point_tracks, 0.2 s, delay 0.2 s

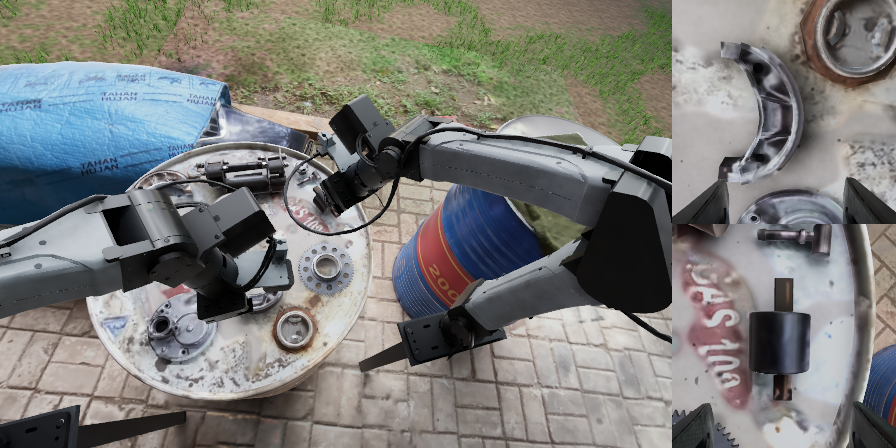R 9 -63 626, -36 16 92, 77 -50 39, 63. L -156 114 505, 7 44 89, 24 86 -45, 55. Camera 613, 12 -48 -87
0: (366.9, 175.3, 0.516)
1: (324.3, 202.9, 0.610)
2: (355.3, 184.0, 0.643)
10: (208.7, 271.1, 0.398)
11: (243.4, 316.1, 0.488)
12: (238.7, 272.4, 0.522)

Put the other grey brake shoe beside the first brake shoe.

0: (367.0, 175.6, 0.517)
1: (324.6, 203.1, 0.611)
2: (355.7, 184.2, 0.643)
10: (216.4, 272.5, 0.412)
11: (247.9, 316.7, 0.502)
12: (243.9, 273.7, 0.536)
